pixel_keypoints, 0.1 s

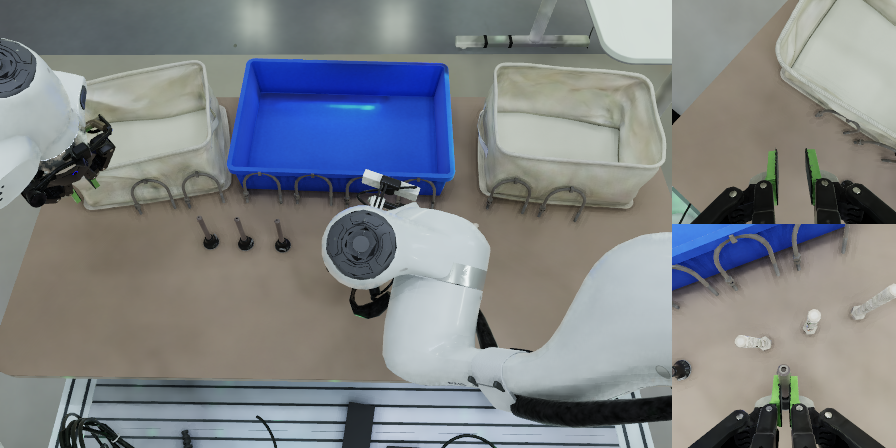R 50 53 855, 8 7 99, 94 32 -10, 8. L -388 -58 804, -23 23 94, 72 -61 33, 27. Camera 853, -2 -49 -87

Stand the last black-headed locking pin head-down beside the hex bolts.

R502553514506533511518539511 L228402500260431499235456501
